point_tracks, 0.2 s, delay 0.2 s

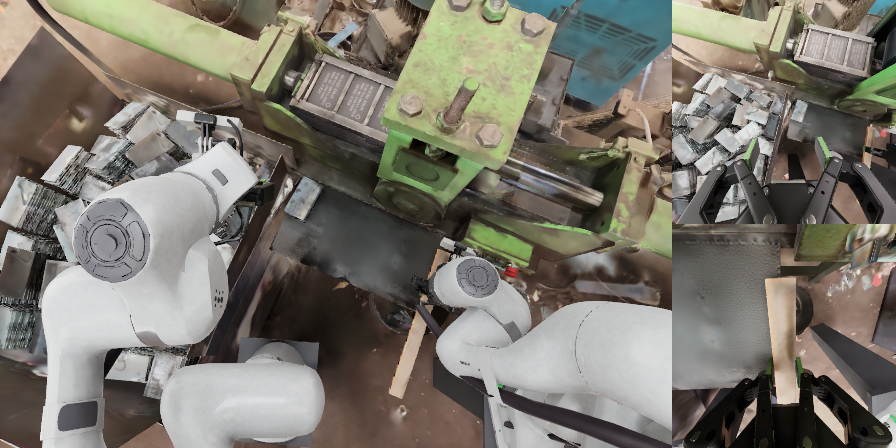R 243 178 967, 1 25 97, 93 36 -11, 36. L -170 -71 646, 5 -26 96, 99 10 -3, 87. Camera 996, 0 -25 -97
0: (442.8, 289.5, 0.851)
1: (420.3, 289.2, 0.970)
2: (440.9, 297.5, 0.964)
10: (210.7, 195.3, 0.530)
11: (267.9, 185.4, 0.645)
12: (206.1, 179.3, 0.648)

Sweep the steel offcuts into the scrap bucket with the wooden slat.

0: (441.8, 289.4, 0.849)
1: (422.0, 290.1, 0.967)
2: (436.9, 296.0, 0.963)
10: (210.7, 195.3, 0.530)
11: (268.0, 185.5, 0.645)
12: (206.1, 179.3, 0.648)
